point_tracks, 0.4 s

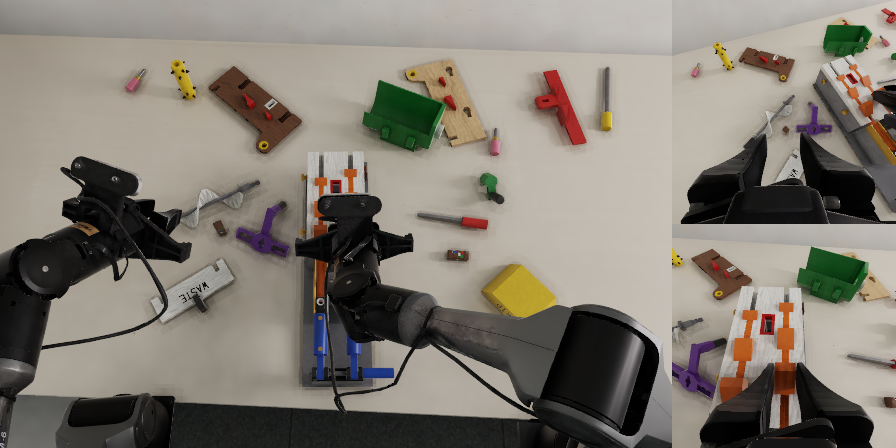R 24 0 793, -1 -41 91, 100 -2 0, 20. L -229 -14 680, 26 -29 92, 93 35 -15, 33. Camera 840, -1 -38 -93
0: (355.1, 262.0, 0.683)
1: (338.6, 224.2, 0.793)
2: (364.9, 223.8, 0.793)
10: (97.6, 242.8, 0.569)
11: (178.1, 220.1, 0.676)
12: (142.7, 206.2, 0.684)

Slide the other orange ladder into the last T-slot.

0: (354.9, 269.9, 0.680)
1: (340.5, 231.1, 0.790)
2: (365.1, 230.7, 0.789)
10: (97.8, 242.9, 0.569)
11: (178.3, 220.3, 0.676)
12: (142.6, 206.3, 0.684)
